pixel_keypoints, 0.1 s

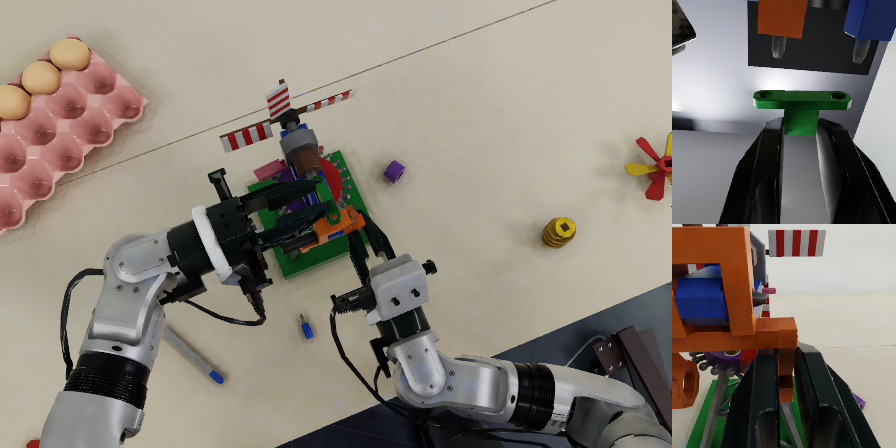R 22 -2 724, -39 -89 22, 92 -37 11, 8. L -19 -23 622, 91 -39 12, -41 -85 34, 17. Camera 829, 0 -28 -96

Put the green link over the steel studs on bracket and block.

R568656500512502500529491499 L350528505473442499481471510
